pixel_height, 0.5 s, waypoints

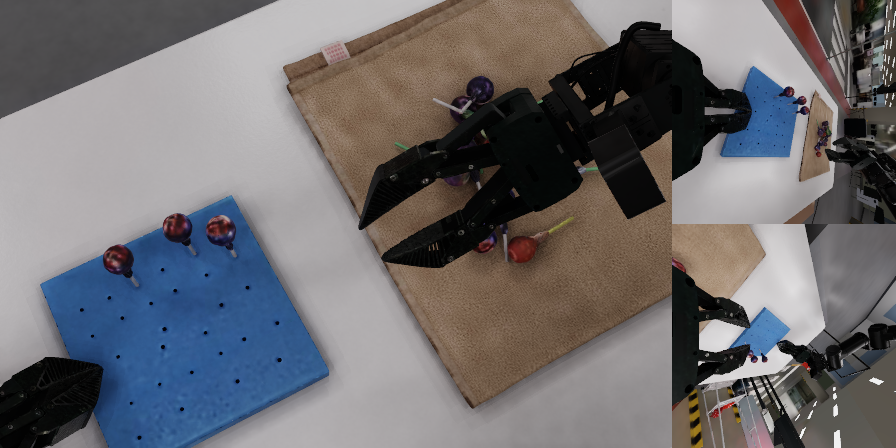R 35 636 274, -83 44 -35, -56 -66 50, 34. L -213 718 176, 52 62 59, 73 3 -68, 0. Camera 745, 0 91 41, 100 0 0

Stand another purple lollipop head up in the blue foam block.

R459212111558459444501 L091392011496499501500
